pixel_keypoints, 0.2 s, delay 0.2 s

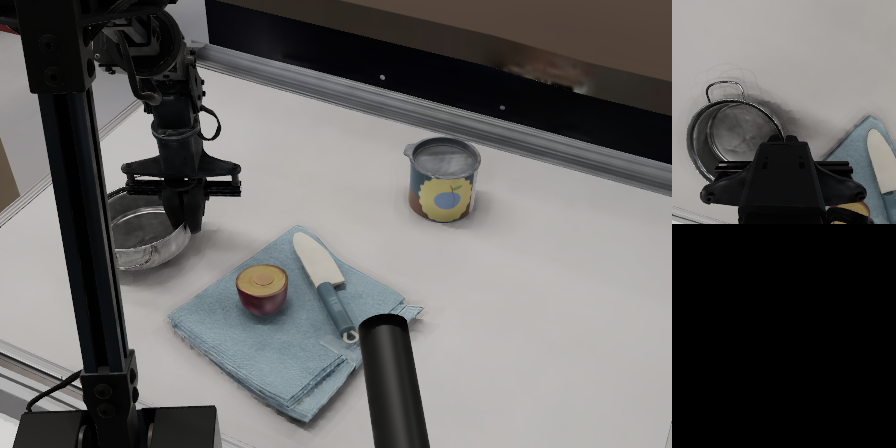R -131 -6 771, 0 76 65, 100 2 -2, 5. Camera 537, 0 -75 -66

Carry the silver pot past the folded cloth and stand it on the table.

R344277472351455476374456476
